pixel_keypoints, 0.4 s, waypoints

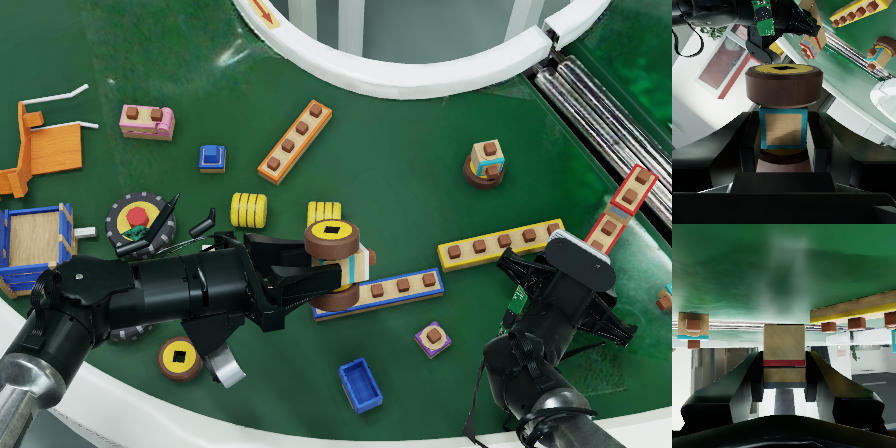R 294 43 1047, 50 -45 74, -81 -53 23, 31. L -8 39 855, 93 -13 35, -37 -41 83, 31. Camera 1019, 0 -43 -90

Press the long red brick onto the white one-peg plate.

R712610477735525490721510478 L370588500489553485496568516
